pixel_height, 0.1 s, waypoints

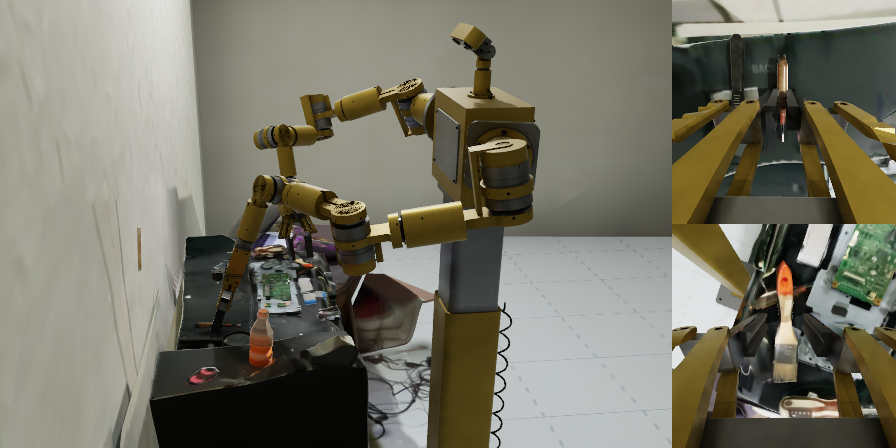R -107 829 1983, 15 94 -30, -89 -1 -46, 46. L -297 835 1564, -34 94 0, -3 -1 100, 9. Camera 864, 0 34 94, 100 0 0

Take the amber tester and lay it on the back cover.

R302258031500500500501 L217323029500500500491
